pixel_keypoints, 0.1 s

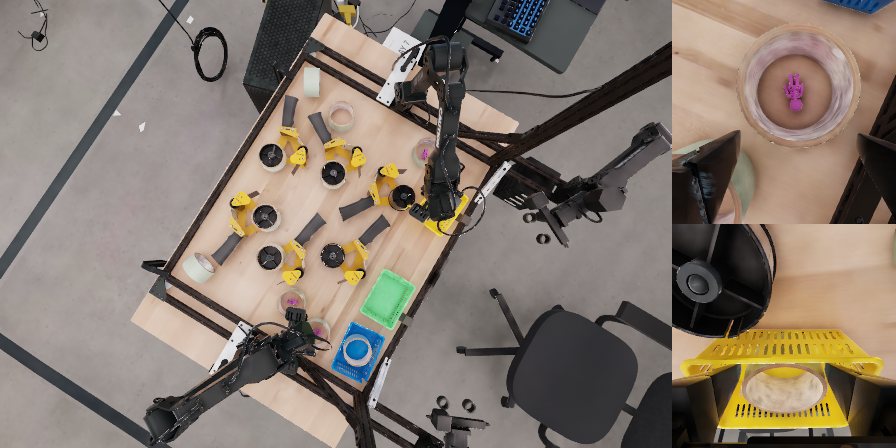R 306 -70 1052, 25 25 93, 60 -80 5, 79. L -103 336 1010, 31 11 94, -15 99 -7, 79. Camera 1090, 0 -8 -100

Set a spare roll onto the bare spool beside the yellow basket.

R596440481585482483605441483 L456677515469691513474638515
